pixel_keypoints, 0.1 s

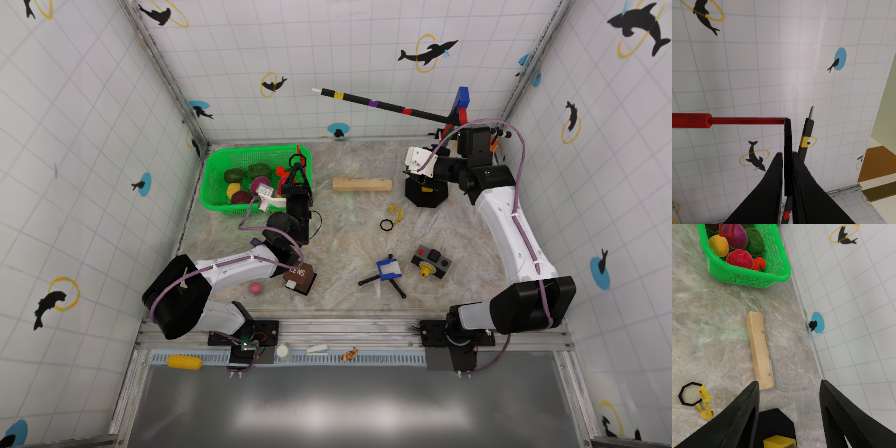R 189 -153 816, -61 -24 76, 21 -97 -14, 36. L -96 -142 794, -2 -97 24, -4 -24 -97, 3. Camera 945, -4 -50 -87

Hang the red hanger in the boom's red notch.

R625420495581419493586391486 L463480506465411513465415503
